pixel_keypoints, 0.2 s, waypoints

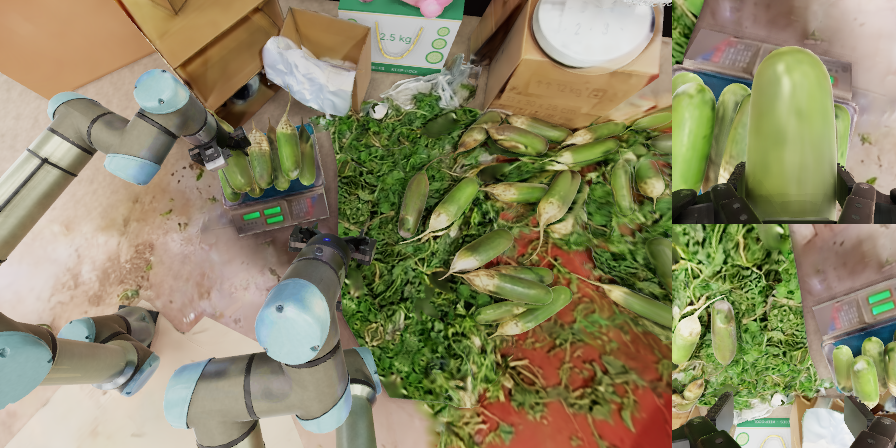R 6 12 609, 16 -31 94, -98 -17 11, 87. L -274 -177 824, 7 15 99, -91 41 1, 70. Camera 1029, -8 -18 -98

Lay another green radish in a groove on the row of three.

R492546500531516499476503501 L402345506407381506431372505
